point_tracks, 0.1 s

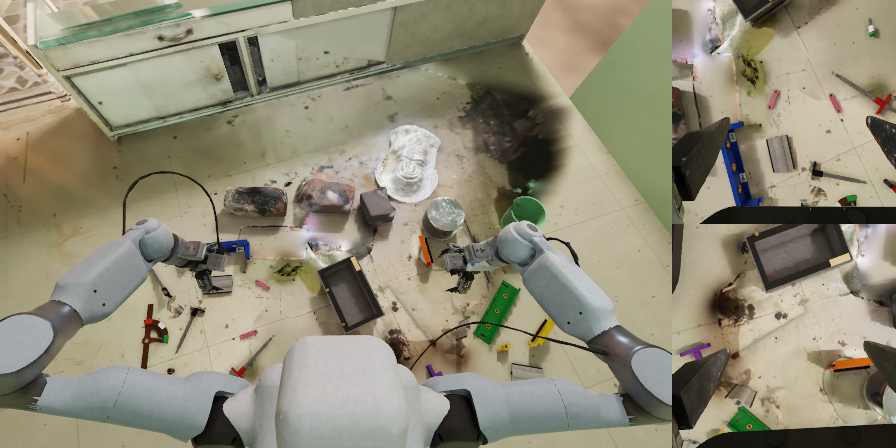R 320 152 1119, -37 36 85, -12 -93 34, 101. L -326 146 1109, 34 36 87, -12 93 -34, 101. Camera 1509, 2 -41 -91
0: (468.9, 263.4, 1.017)
1: (446.4, 294.3, 1.098)
2: (437.6, 255.0, 1.140)
10: (200.4, 261.7, 1.005)
11: (222.3, 293.0, 1.088)
12: (231.3, 253.3, 1.130)

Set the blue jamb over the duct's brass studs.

0: (466.2, 263.7, 1.018)
1: (442.3, 293.9, 1.100)
2: (434.4, 254.4, 1.140)
10: (203.4, 262.2, 1.007)
11: (226.8, 292.7, 1.089)
12: (234.7, 252.9, 1.130)
